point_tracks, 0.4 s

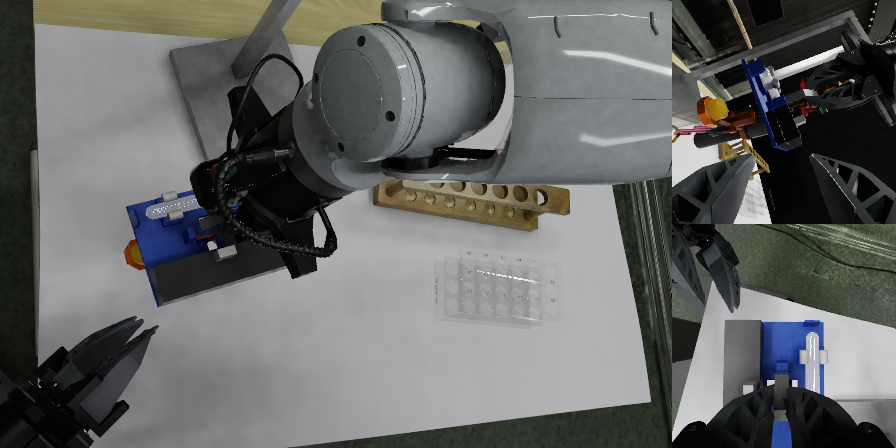R -93 -6 687, -57 30 76, -33 -94 13, 10. L -168 94 695, 65 -66 36, 55 9 -83, 41. Camera 924, 37 -24 -90
0: (301.3, 165.3, 0.595)
1: (229.7, 233.1, 0.685)
2: (218.7, 199.6, 0.689)
10: (24.9, 443.2, 0.651)
11: (150.3, 342.9, 0.670)
12: (125.1, 328.3, 0.720)

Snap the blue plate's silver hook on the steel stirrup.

0: (301.5, 165.7, 0.595)
1: (228.2, 227.8, 0.686)
2: (220.8, 205.5, 0.689)
10: (28.1, 442.1, 0.640)
11: (143.6, 325.9, 0.661)
12: (129.1, 330.7, 0.717)
